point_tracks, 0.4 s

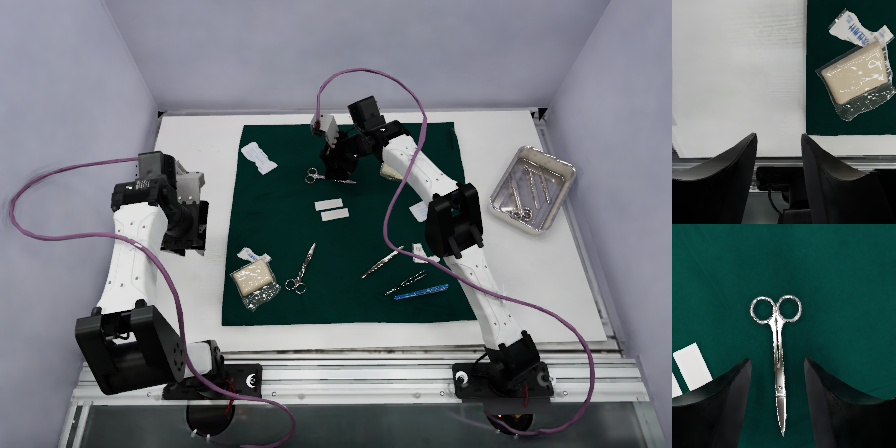R -17 -148 1128, -74 15 65, 26 -84 48, 45. L -303 51 904, 0 23 97, 100 -1 0, 38. Camera 963, 0 -49 -87
0: (365.6, 156.1, 1.049)
1: (326.2, 177.3, 1.112)
2: (332.8, 158.2, 1.143)
10: (170.9, 237.0, 0.787)
11: (206.0, 248.1, 0.904)
12: (178.6, 248.3, 0.904)

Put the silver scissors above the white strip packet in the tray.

0: (365.8, 166.8, 1.082)
1: (327.5, 186.9, 1.144)
2: (333.3, 167.2, 1.175)
10: (171.0, 237.0, 0.787)
11: (206.2, 248.2, 0.904)
12: (178.5, 248.4, 0.904)
